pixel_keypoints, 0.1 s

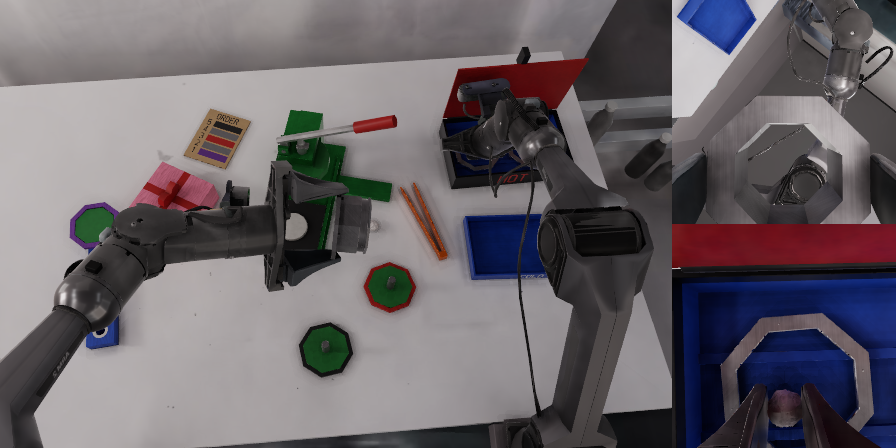R 258 -137 975, -2 7 100, 100 -9 2, 16. L -6 -1 639, 92 -9 38, 10 -90 -43, 82. Camera 860, 0 -42 -91

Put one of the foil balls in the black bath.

R662363505635384505646384504 L400513498502446495498548486
